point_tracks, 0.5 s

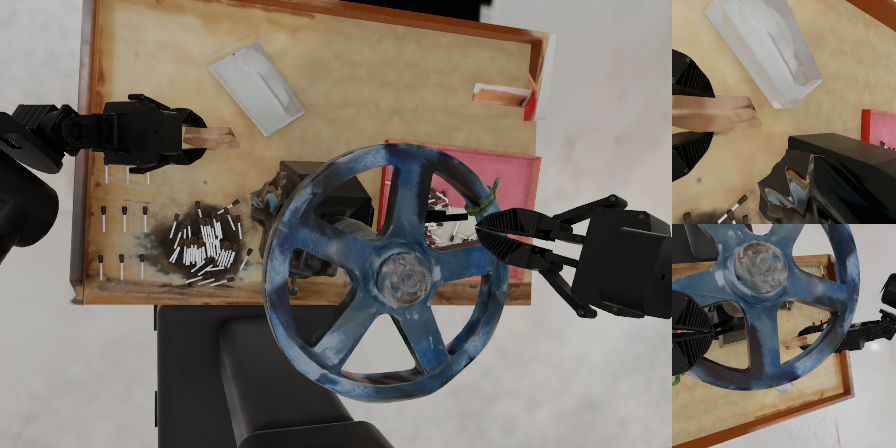R 151 7 528, -66 -20 73, 23 -97 -5, 0. L -211 -129 824, 48 -10 87, -4 99 13, 29. Camera 905, 29 13 -95
0: (623.6, 262.8, 0.440)
1: (491.1, 241.6, 0.528)
2: (496.3, 221.4, 0.527)
10: (130.8, 133.9, 0.719)
11: (195.0, 154.1, 0.827)
12: (195.2, 121.3, 0.821)

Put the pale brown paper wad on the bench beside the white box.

0: (623.8, 262.7, 0.440)
1: (491.2, 241.7, 0.528)
2: (496.4, 221.4, 0.527)
10: (131.0, 128.7, 0.733)
11: (194.0, 145.0, 0.841)
12: (194.1, 121.3, 0.836)
